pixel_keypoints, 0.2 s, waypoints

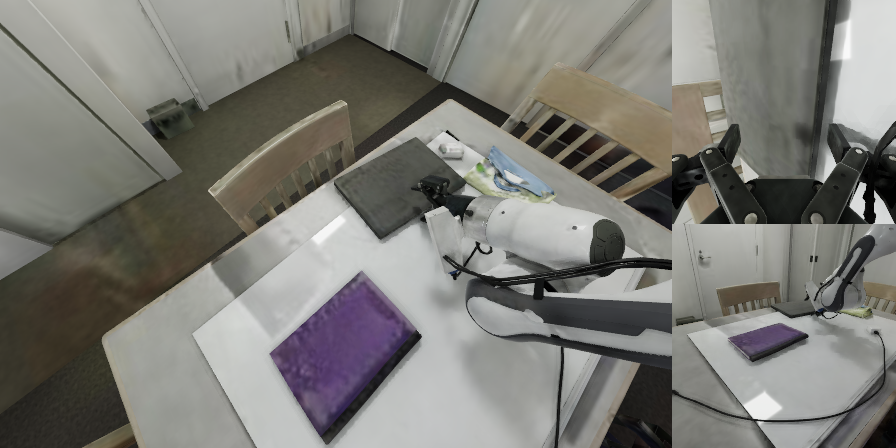R 210 -54 590, -36 -25 90, 39 83 39, 88. Camera 544, 0 -45 -89

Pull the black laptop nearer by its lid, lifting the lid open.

R620480498576439498586490496
